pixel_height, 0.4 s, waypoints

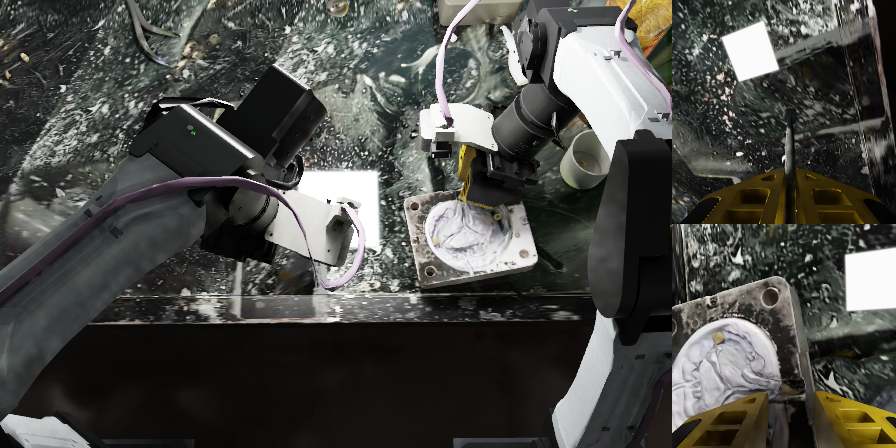R 160 796 316, -39 89 -23, 1 25 97, 24. L -69 720 243, 10 98 14, -28 17 -94, 5. Camera 861, 0 95 32, 100 0 0

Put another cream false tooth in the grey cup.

R467190058497500503501 L266223141500500500495
